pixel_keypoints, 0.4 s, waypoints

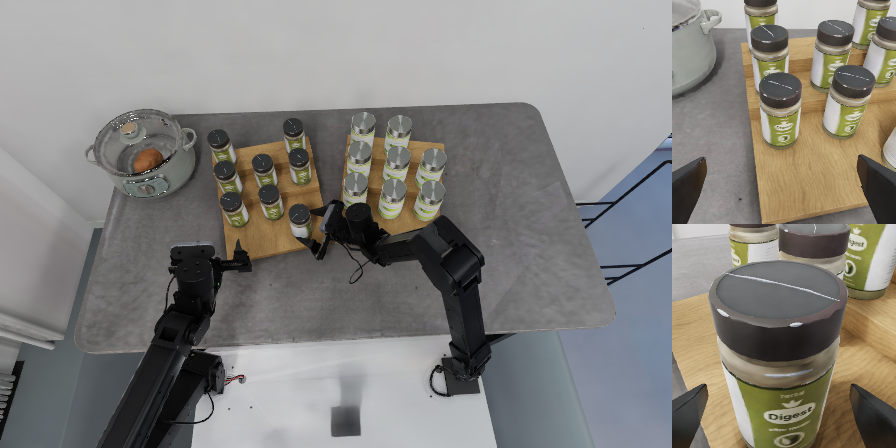R -81 4 1027, -88 -15 45, 36 -82 43, 83. L -268 48 862, -4 -59 81, 100 -5 2, 88. Camera 976, 0 -46 -89

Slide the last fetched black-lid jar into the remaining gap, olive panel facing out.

R504513512459523513473481509 L371587501409530501358533501
